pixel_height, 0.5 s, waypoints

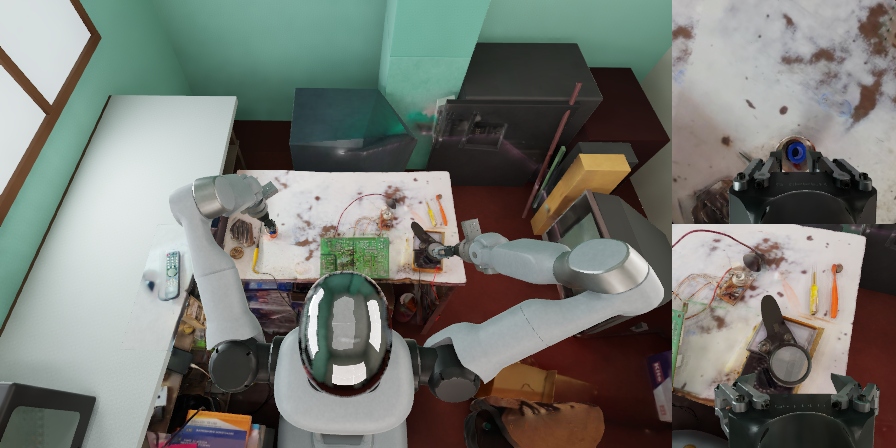R 362 1159 564, -11 88 46, 97 0 24, 91. L -256 1256 697, 11 99 9, 63 0 -78, 29. Camera 1298, -1 87 50, 100 1 0

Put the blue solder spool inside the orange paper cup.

R445249138500500500501 L271227058500500500502
